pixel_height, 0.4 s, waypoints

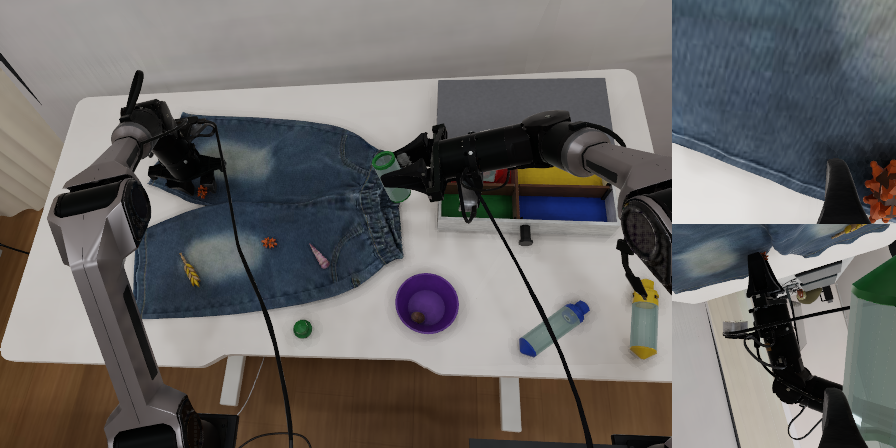R -7 666 395, -95 32 5, -14 -27 -95, 35. L -388 833 487, 0 100 -1, 100 0 5, 40. Camera 856, -13 90 42, 99 14 0

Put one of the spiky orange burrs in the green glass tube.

R393171189500500500465 L202187020502500500501
